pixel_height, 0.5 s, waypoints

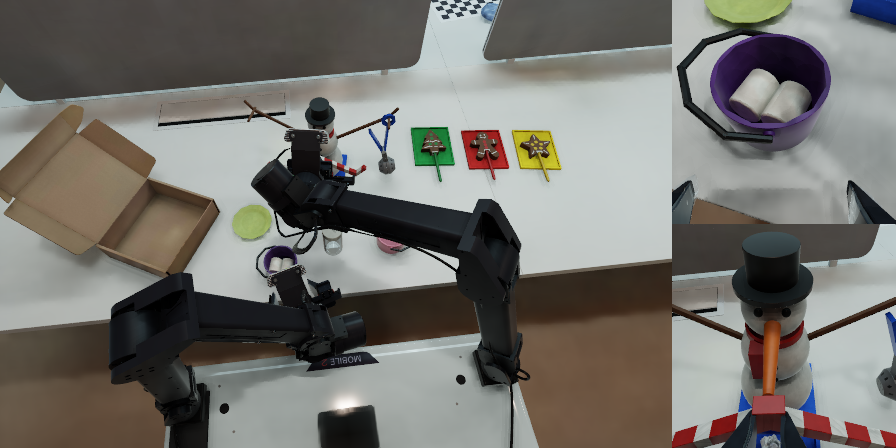R -59 619 502, 9 38 92, 100 0 -9, 15. L -111 778 282, -32 57 76, 92 0 39, 76. Camera 824, -2 87 49, 100 2 0

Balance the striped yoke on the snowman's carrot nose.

R313155219504500500485 L293290047500500500501
